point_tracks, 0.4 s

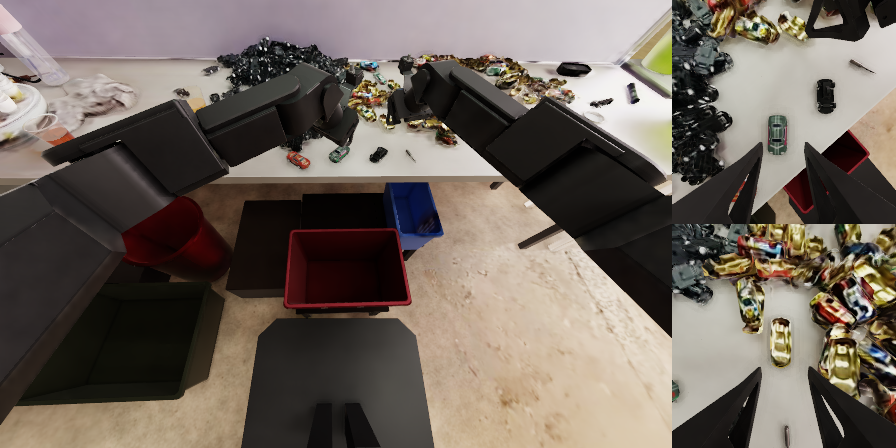R 174 -295 603, -19 1 98, 95 -26 18, 53. L 12 -212 520, 29 9 95, 78 55 -28, 46. Base. Camera 424, 2 -49 -87
0: (422.3, 93.8, 0.485)
1: (385.8, 121.8, 0.596)
2: (409.0, 117.5, 0.610)
10: (324.3, 107.1, 0.405)
11: (351.9, 143.1, 0.510)
12: (330.4, 131.2, 0.529)
base: (0.000, 0.000, 0.000)

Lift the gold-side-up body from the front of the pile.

0: (419.7, 93.9, 0.486)
1: (383.4, 122.0, 0.597)
2: (407.1, 117.4, 0.610)
10: (324.2, 107.0, 0.405)
11: (352.0, 143.2, 0.510)
12: (330.1, 131.1, 0.530)
